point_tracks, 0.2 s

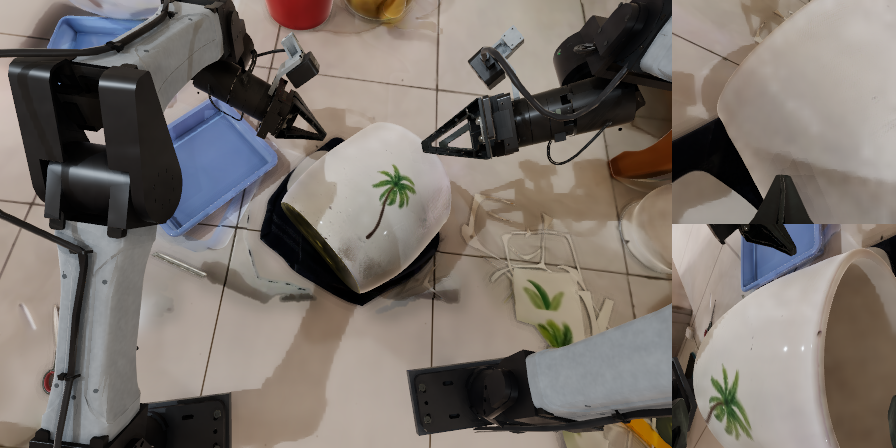R 144 -109 433, -85 13 52, 49 -20 85, 98. L -30 -152 526, 85 37 37, 2 67 -74, 0. Camera 621, 6 -30 -95
0: (546.5, 116.8, 0.371)
1: (432.0, 143.2, 0.383)
2: (449.8, 144.2, 0.483)
10: (249.1, 94.2, 0.483)
11: (317.9, 134.9, 0.519)
12: (318.2, 129.4, 0.534)

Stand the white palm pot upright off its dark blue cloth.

0: (535.4, 120.0, 0.377)
1: (422.8, 146.3, 0.389)
2: (442.6, 146.1, 0.489)
10: (251.2, 96.6, 0.482)
11: (319.7, 137.3, 0.519)
12: (319.9, 131.7, 0.534)
